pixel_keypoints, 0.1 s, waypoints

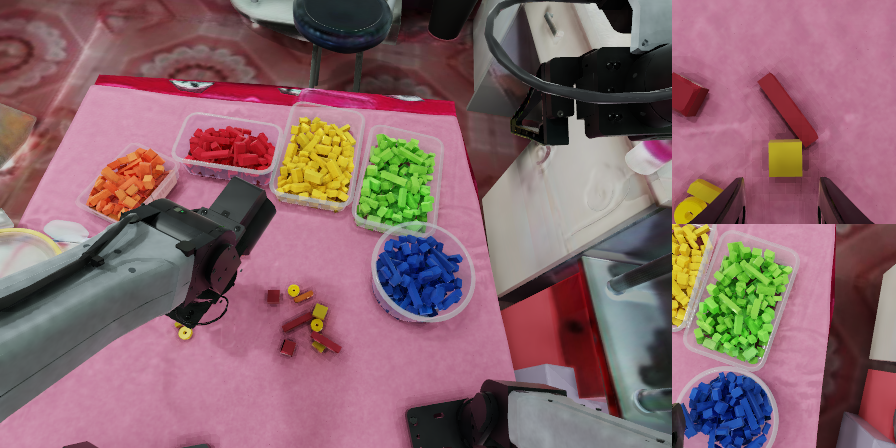R 232 -105 354, -14 -4 99, 99 -8 14, 98. L -213 89 509, -46 23 86, 45 -77 45, 35. Camera 560, 9 -45 -89

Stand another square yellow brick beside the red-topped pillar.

R863277499675348500779342500 L364578505366564505340616502
